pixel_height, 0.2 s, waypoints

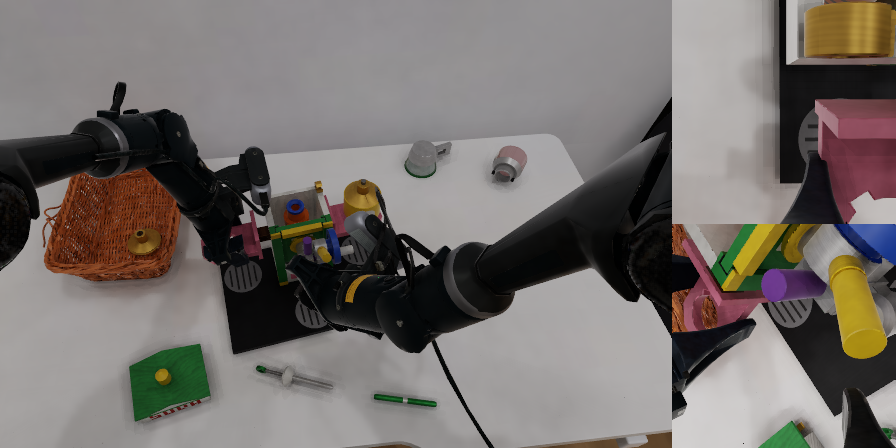R -31 552 302, -49 74 46, 71 65 -29, 20. L -148 588 412, 25 97 8, 25 2 -97, 56. Camera 695, 0 80 60, 100 0 0

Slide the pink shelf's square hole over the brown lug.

R312295143500500500499 L239242106499499499459
